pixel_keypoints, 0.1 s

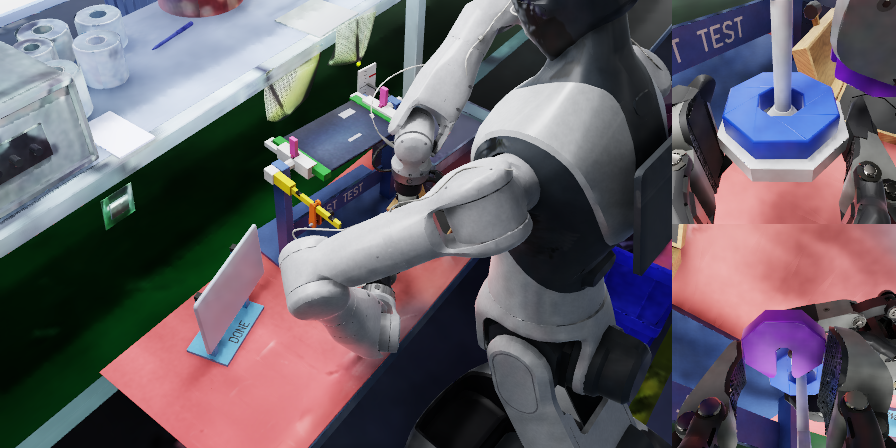R 152 5 1404, 0 72 70, -13 69 -71, 44. L 104 37 1435, 10 -74 67, 99 7 -8, 68. Camera 1140, 0 -72 -69

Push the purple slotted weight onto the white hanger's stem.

R571444497566494494566517500 L542587500562526500529522500
